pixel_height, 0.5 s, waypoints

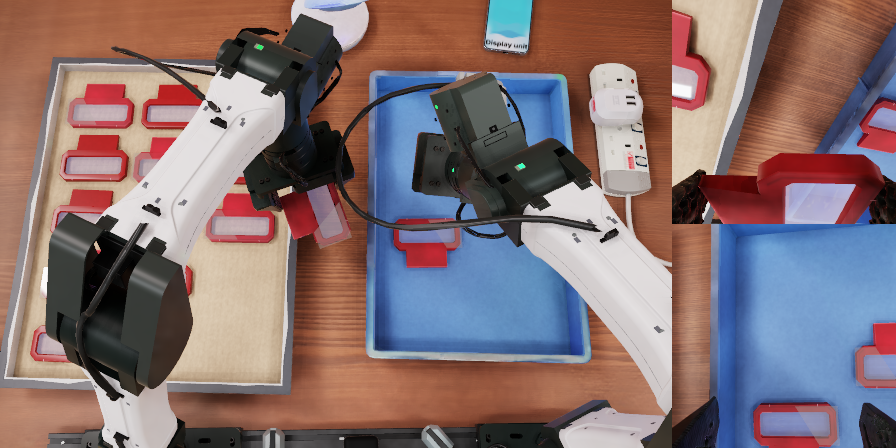R 133 732 311, -8 87 48, 99 12 -5, 66. L -43 751 277, 15 98 -14, 95 -10 30, 70. Camera 888, -1 95 30, 100 1 0

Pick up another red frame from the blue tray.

R472162124483436461501 L273224139511581514485
